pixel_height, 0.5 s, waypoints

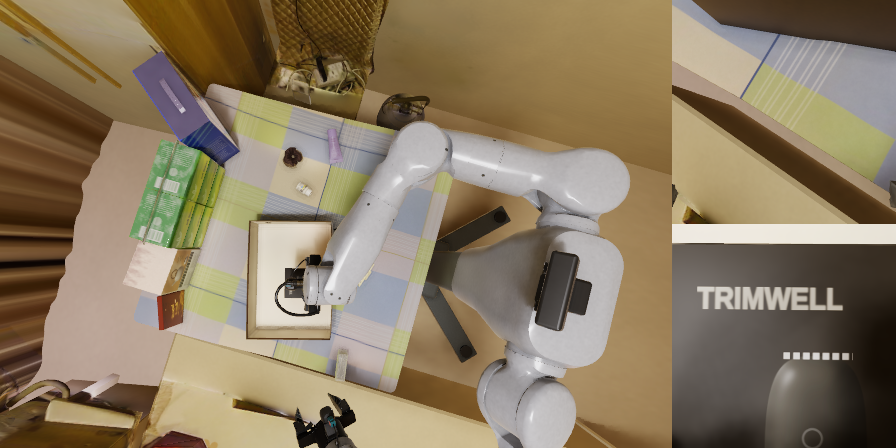R -74 946 -94, -24 97 -6, 1 7 100, 77. L -56 923 -399, -40 88 26, 90 33 28, 83. Camera 1134, 0 100 7, 100 0 0

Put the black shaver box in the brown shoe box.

R303310121499499501460 L315405212500500500500
